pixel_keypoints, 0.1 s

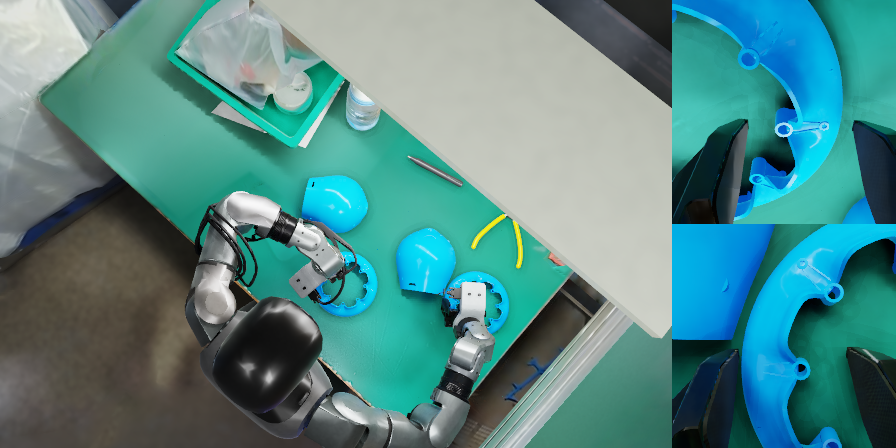R 267 174 1144, -2 -35 94, 99 10 6, 48. L -12 90 1148, 2 12 99, -62 -78 10, 47. Camera 1171, 0 -14 -99

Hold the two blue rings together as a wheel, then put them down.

R637660497607613497639619496 L493557500484541500504580499
